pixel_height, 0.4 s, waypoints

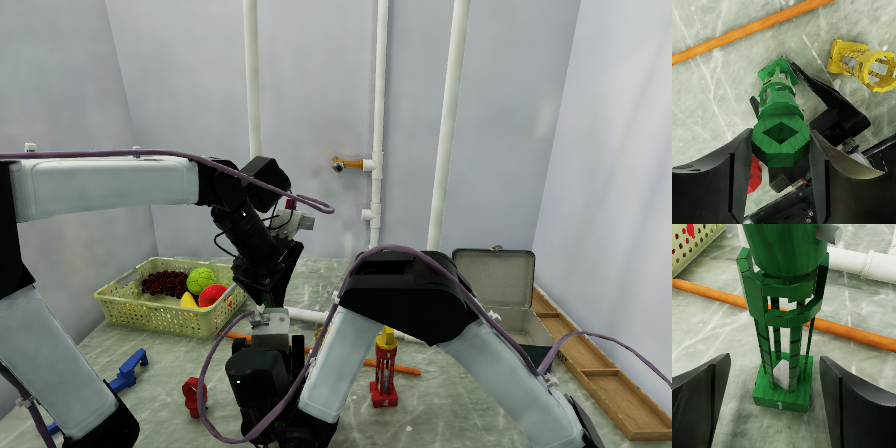R -116 477 561, -8 5 100, 100 1 8, 64. L -114 346 555, 30 87 38, 81 -3 -58, 38. Camera 520, 0 35 94, 100 0 0

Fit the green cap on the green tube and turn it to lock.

R274358043500500500501 L272303164496497503462
